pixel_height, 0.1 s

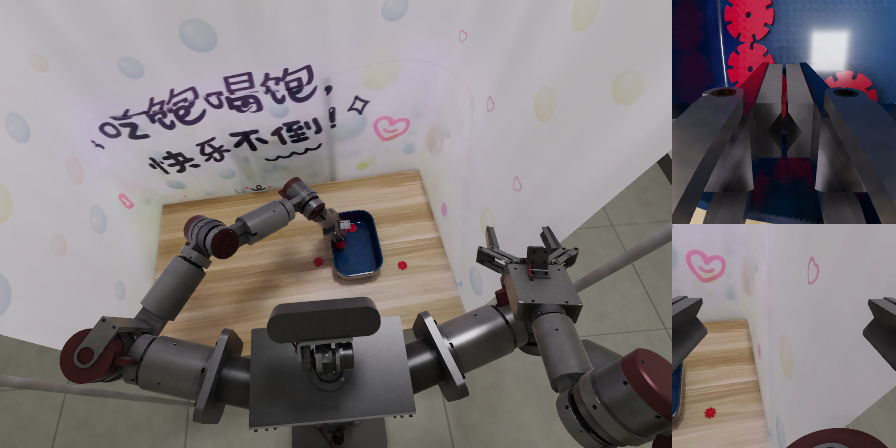R 325 602 316, 16 42 89, 98 -17 -10, 82. L 5 1146 588, 21 94 27, 12 25 -96, 2. Camera 1171, -1 88 48, 100 1 0

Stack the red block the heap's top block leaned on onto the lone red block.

R516229569 L341234026500500500501
